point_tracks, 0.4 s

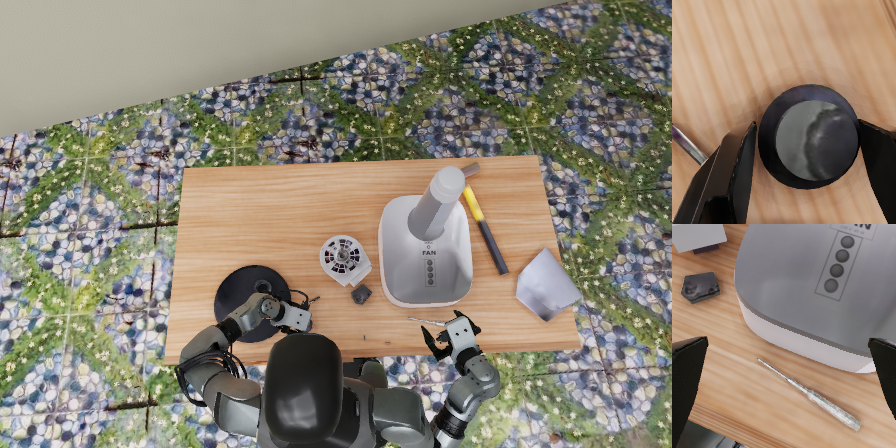R 248 232 964, -31 -49 81, 92 -37 13, 82. L -90 277 1123, 55 46 69, -32 89 -33, 50. Camera 1169, -1 -34 -94
0: (470.3, 360.6, 0.867)
1: (421.6, 330.6, 0.957)
2: (459.7, 313.3, 0.971)
10: (274.5, 310.8, 1.040)
11: (298.7, 336.8, 1.112)
12: (307.6, 312.1, 1.135)

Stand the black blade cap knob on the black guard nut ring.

0: (470.4, 360.6, 0.867)
1: (421.7, 330.6, 0.957)
2: (459.7, 313.3, 0.971)
10: (272.3, 307.2, 0.993)
11: (301.1, 326.8, 1.070)
12: (304.9, 316.5, 1.079)
